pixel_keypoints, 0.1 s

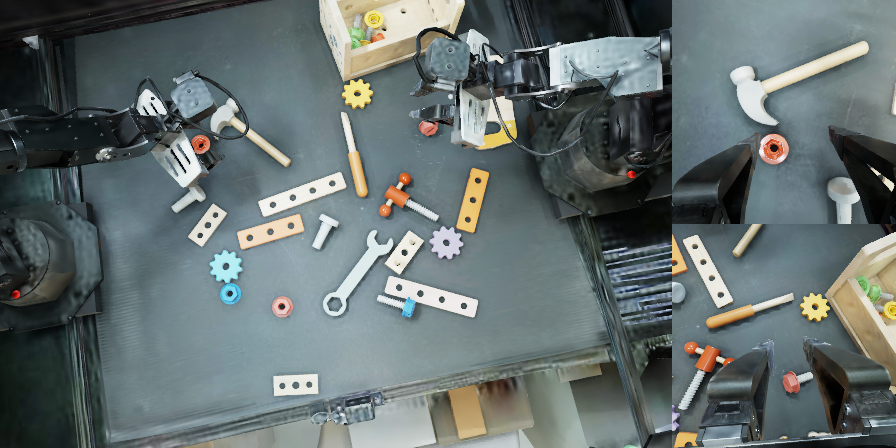R 121 -179 764, -68 1 73, 10 -99 11, 25. L -210 -135 847, 43 -13 89, 56 82 -14, 59. Camera 862, -1 -19 -98

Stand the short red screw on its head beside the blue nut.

R648292491578337500583300502
